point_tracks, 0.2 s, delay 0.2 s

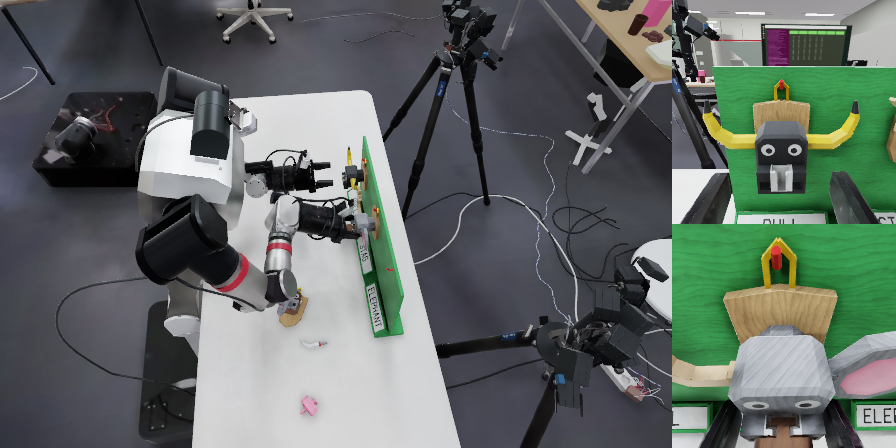R 55 12 1322, 88 17 44, 13 82 -56, 56. L -24 -167 1414, 99 -12 4, 12 81 -58, 69. Camera 1285, 0 -57 -82
0: (319.2, 221.4, 1.268)
1: (351.7, 218.2, 1.343)
2: (355.3, 238.0, 1.300)
10: (293.2, 178.4, 1.409)
11: (330.2, 184.3, 1.388)
12: (327.3, 164.8, 1.439)

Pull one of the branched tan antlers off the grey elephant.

0: (316.8, 218.5, 1.257)
1: (350.7, 220.5, 1.320)
2: (352.4, 229.7, 1.300)
10: (293.2, 178.5, 1.409)
11: (330.2, 184.4, 1.388)
12: (327.3, 164.8, 1.440)
